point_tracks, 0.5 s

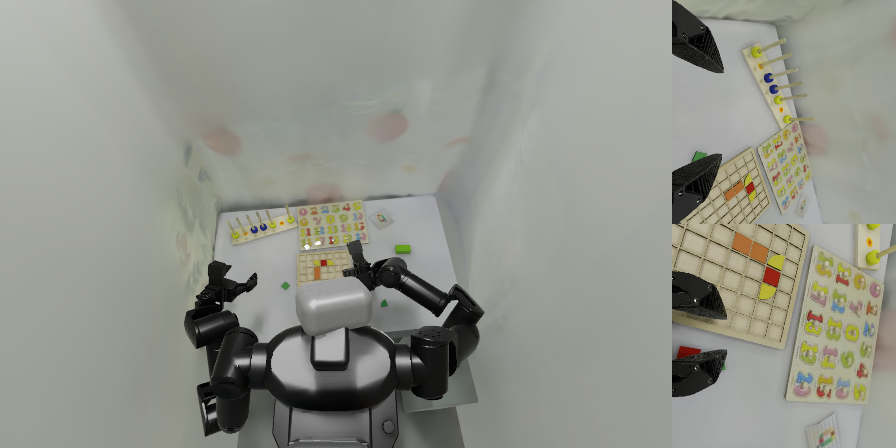R 67 185 1481, -15 1 99, 95 -29 14, 36. L -334 163 1317, 25 -38 89, 95 26 -16, 92. Camera 1444, -1 -49 -87
0: (358.4, 272.7, 1.362)
1: (345.9, 271.2, 1.477)
2: (358.8, 267.0, 1.485)
10: (227.2, 286.4, 1.210)
11: (258.5, 273.1, 1.308)
12: (230.3, 264.6, 1.326)

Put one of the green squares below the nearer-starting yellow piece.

0: (366.7, 272.3, 1.372)
1: (352.6, 271.4, 1.485)
2: (365.3, 266.5, 1.495)
